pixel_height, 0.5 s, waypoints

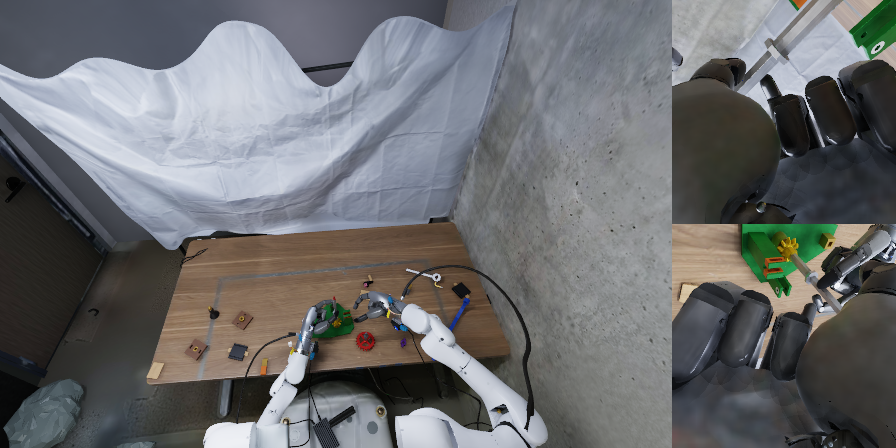R 47 1083 514, -59 76 -27, -4 -36 -93, 51, tips -75 -136 221, -75 -199 222, -31 -144 124, -10 -148 121, 4 -150 111. L -35 1150 572, 94 1 35, -35 5 93, 17, tips -48 147 223, -46 173 223, -23 143 133, -4 147 129, 11 154 117. Camera 1311, -2 75 67, 100 3 0

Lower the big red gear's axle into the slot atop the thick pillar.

R358315228500500500499t500501500i500499500r500500500l500500500 L336308164501500500503t500501500i500500500
